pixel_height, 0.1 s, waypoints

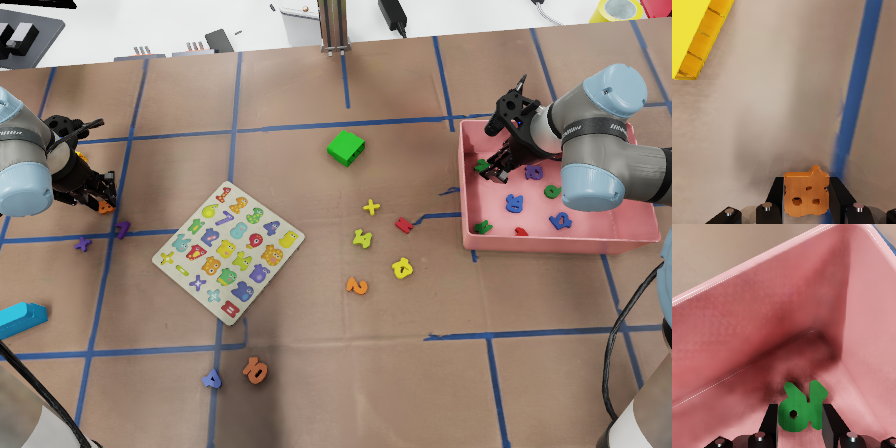R 268 787 467, -29 94 18, 54 0 84, 31. L -544 793 416, 0 100 0, 98 0 21, 33. Camera 808, -6 91 41, 100 6 0

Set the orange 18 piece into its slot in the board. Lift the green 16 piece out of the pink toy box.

R493161049500500500469 L102200030500499500467
